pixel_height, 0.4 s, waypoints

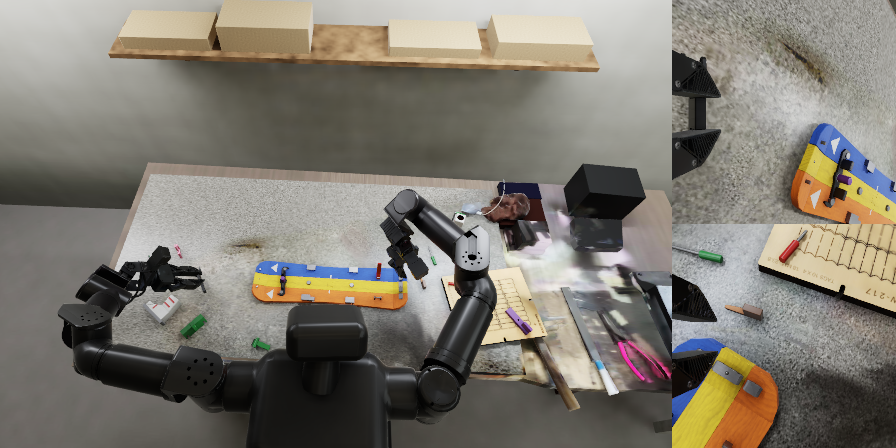R 243 1247 591, 27 96 -4, -86 23 -45, 26. L -473 1287 585, 63 72 30, 44 -1 -90, 29. Camera 1344, 0 85 53, 100 0 0

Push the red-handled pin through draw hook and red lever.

R428275082477453492501 L199278057500500500471
